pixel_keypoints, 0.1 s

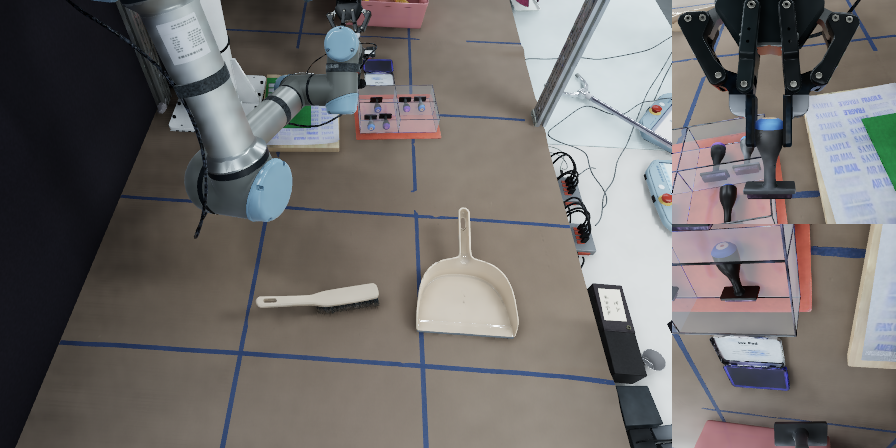R 51 -484 1340, 14 -25 96, -99 1 14, 23. L 41 -547 1403, 2 99 15, -99 0 14, 29. Camera 1000, 1 -57 -82

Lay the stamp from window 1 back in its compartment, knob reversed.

R516243500524248500517249498 L522162496512226494532224492
